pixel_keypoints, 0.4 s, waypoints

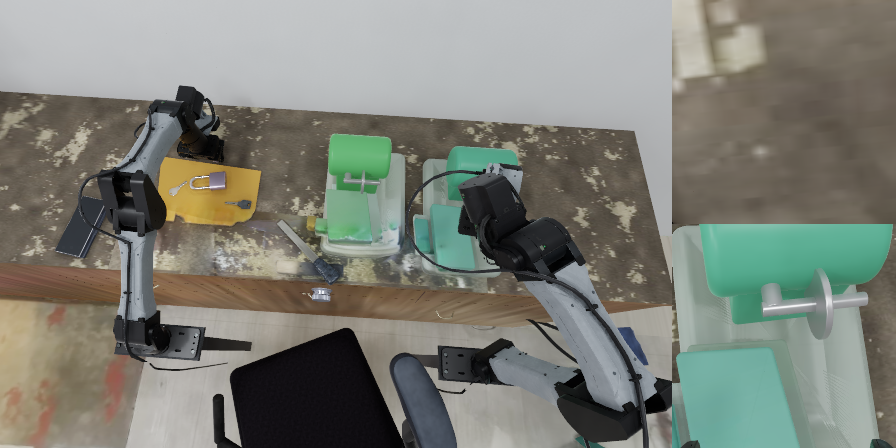R 295 -33 706, 26 -33 91, 96 16 -22, 50. L -378 -200 1067, 2 24 97, 99 16 -6, 70. Camera 950, 0 -34 -94

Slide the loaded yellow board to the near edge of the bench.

R636523496608479493647491500 L355380495388410496356404496
